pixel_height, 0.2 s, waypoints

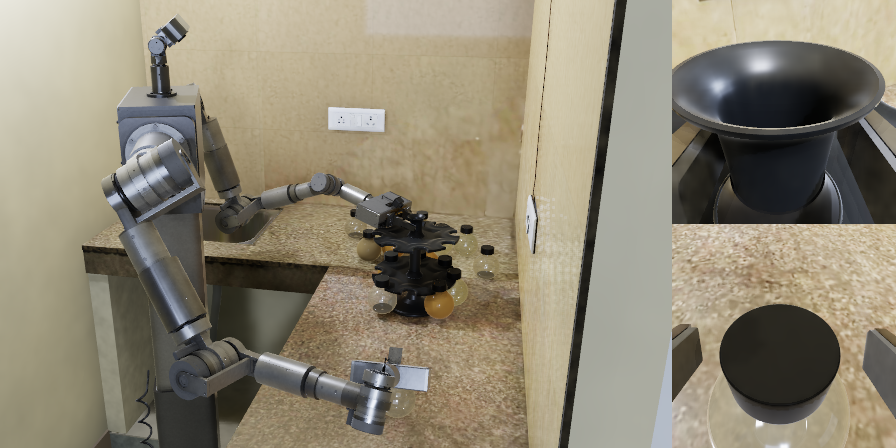R 132 831 1343, 19 49 85, 98 -1 -22, 62. L 221 684 1869, 74 16 -65, -67 1 -75, 38. Camera 933, 0 34 94, 100 0 0

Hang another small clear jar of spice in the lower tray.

R397374101500500501492 L416225249500500500497
